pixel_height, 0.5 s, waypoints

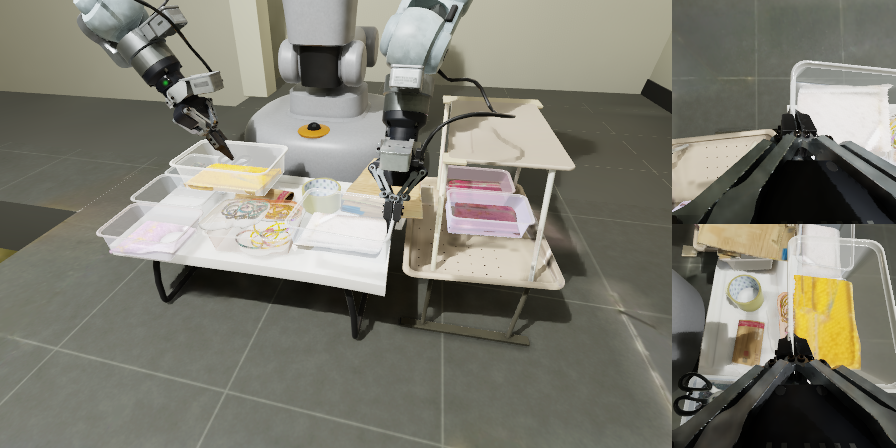R -204 288 632, 55 82 -17, -21 -6 -98, 2. L 84 352 464, -11 89 -44, -96 1 27, 2. Camera 450, -1 58 81, 100 1 0

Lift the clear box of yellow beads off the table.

R231156162500500500498 L388260042500500498498
